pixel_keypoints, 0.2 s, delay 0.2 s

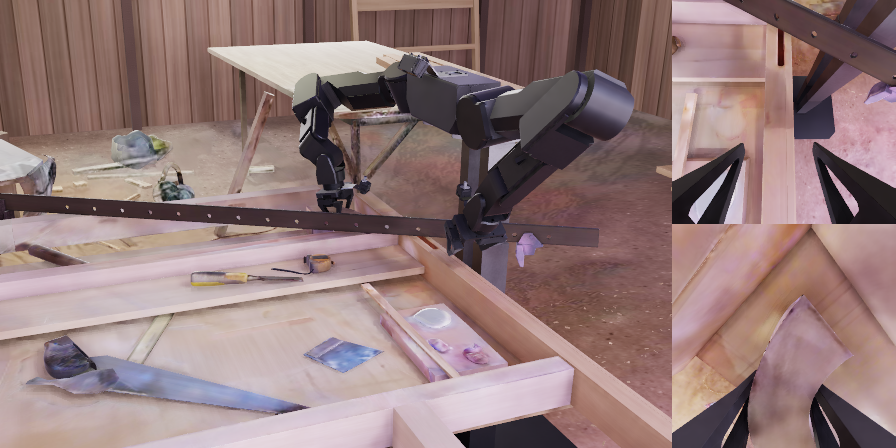R 9 -13 2173, 16 95 28, -41 32 -85, 49. L 286 53 1763, -19 59 79, 94 -13 32, 77. Camera 785, 0 -94 -34

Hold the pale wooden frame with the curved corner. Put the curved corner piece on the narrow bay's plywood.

R496431498505492489501496506 L648488500649532501609540499
